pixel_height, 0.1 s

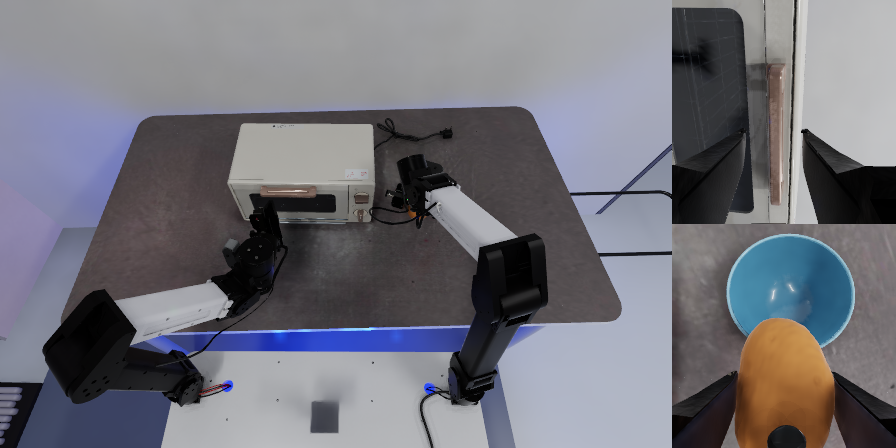R 210 756 537, 22 84 49, 93 -3 -37, 58. L -159 674 465, 3 11 99, 1 -99 11, 36. Camera 865, -1 84 54, 100 2 0

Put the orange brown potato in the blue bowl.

R425194112501500501486 L272210191500500500498
